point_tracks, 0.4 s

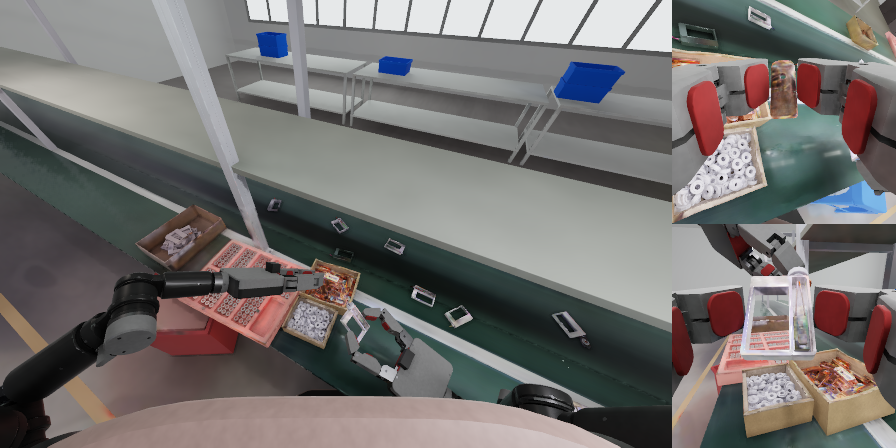R 52 272 629, -78 -55 29, 61 -55 58, 33. L -57 162 688, 74 11 67, 66 6 -75, 22. Base. Camera 879, 1 -69 -73
0: (391.3, 352.5, 0.594)
1: (349.3, 329.3, 0.614)
2: (359.9, 314.2, 0.645)
10: (282.2, 279.1, 0.608)
11: (321.7, 278.8, 0.672)
12: (313.5, 275.6, 0.703)
base: (0.000, 0.000, 0.000)

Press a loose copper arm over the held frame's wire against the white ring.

0: (386.0, 349.1, 0.599)
1: (345.5, 324.8, 0.622)
2: (354.4, 312.5, 0.647)
10: (277.6, 279.4, 0.593)
11: (319.2, 279.6, 0.653)
12: (311.4, 277.0, 0.685)
